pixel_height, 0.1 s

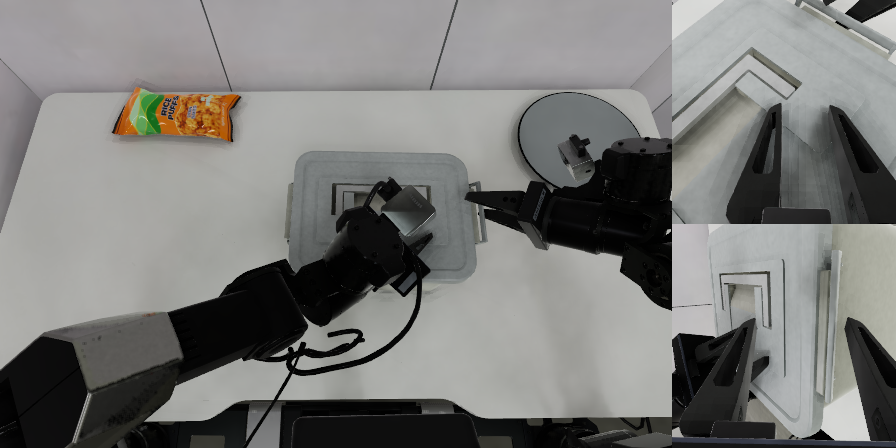R 196 511 237, -74 51 44, 56 83 -4, 57. L 108 516 206, 67 48 57, 64 0 -77, 31. Camera 673, 0 92 38, 100 0 0

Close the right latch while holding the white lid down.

R482205172502498498499 L418233151499501501499
